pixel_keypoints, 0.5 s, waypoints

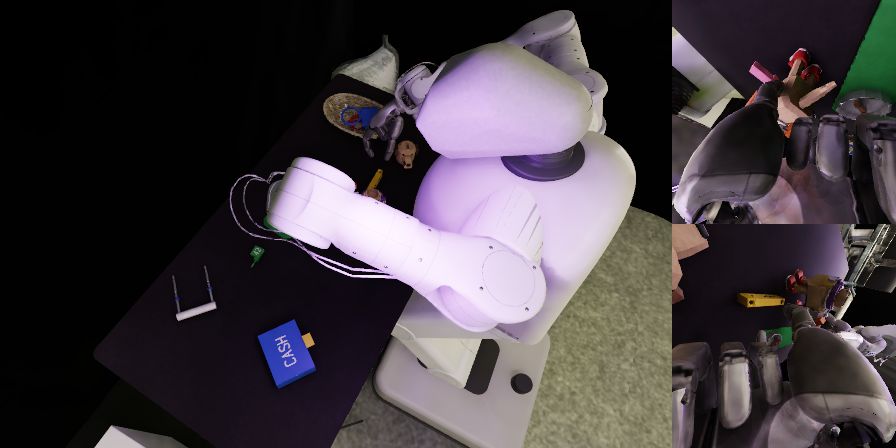R 132 -204 1224, -1 94 33, 64 26 -72, 47, tips -53 -66 201, -50 -124 201, -25 -77 96, -5 -81 91, 14 -87 80. L -9 -47 1131, 26 48 84, -3 -87 50, 55, tips -48 64 200, -48 131 199, -22 72 103, -2 75 100, 16 82 87. Camera 1045, 0 -51 -86

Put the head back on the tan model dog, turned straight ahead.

R548333492538390508562396506t496507501i496491501m500500500r500500500 L484438500496460497497488503t500499500i500499500
